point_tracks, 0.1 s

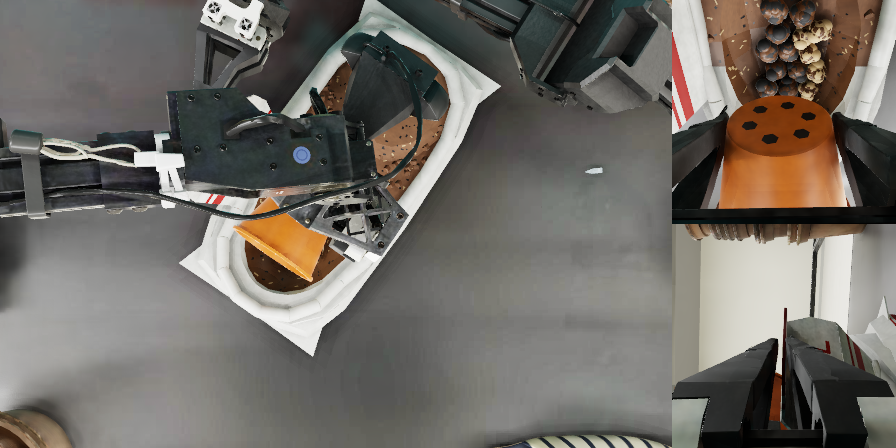R -123 -115 741, -46 89 -2, -4 0 100, 1. L -23 -22 720, -9 10 99, 82 58 2, 57. Camera 868, 0 -1 -100
0: (264.1, -10.4, 0.743)
1: (203.5, 100.2, 0.730)
2: (206.3, 103.8, 0.751)
10: (319.8, 178.5, 0.601)
11: (344.8, 223.7, 0.720)
12: (276.0, 175.3, 0.719)

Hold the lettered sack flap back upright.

0: (264.5, -6.4, 0.748)
1: (205.7, 104.7, 0.737)
2: (208.4, 107.7, 0.757)
10: (318.6, 175.3, 0.593)
11: (328.4, 207.7, 0.713)
12: (295.5, 184.9, 0.712)
